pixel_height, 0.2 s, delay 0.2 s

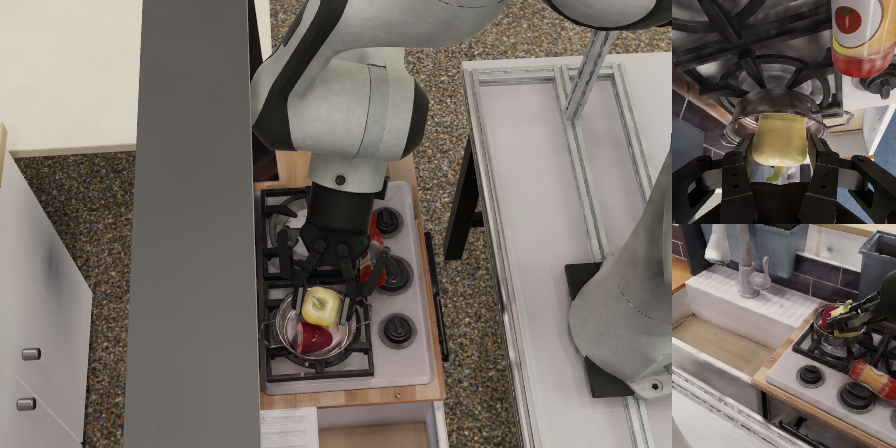R -16 980 422, -17 70 -69, 97 0 -23, 46. Camera 1049, 0 88 48, 100 0 0

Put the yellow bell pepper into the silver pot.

R329284100500500500513
